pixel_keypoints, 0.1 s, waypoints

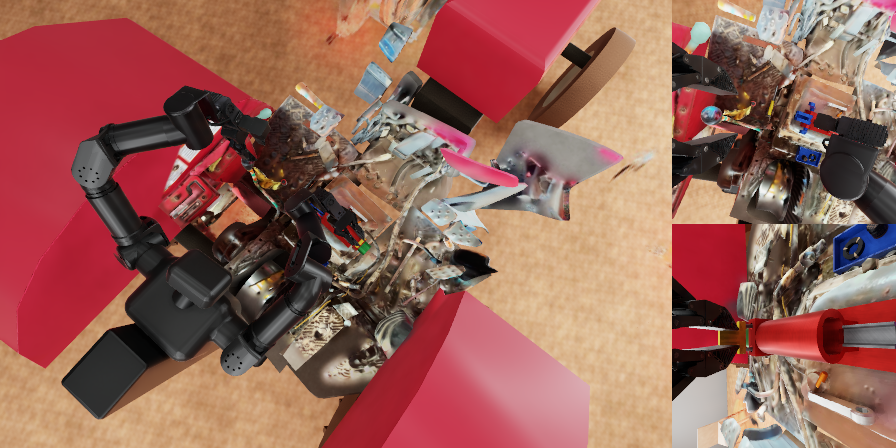R 87 62 1345, 53 61 59, 69 -71 11, 20. L -257 -239 1147, 21 28 94, -42 89 -17, 52. Camera 1586, 0 -15 -99

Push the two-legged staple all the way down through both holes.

R507496503520528504525521503 L404362500416407499428374501
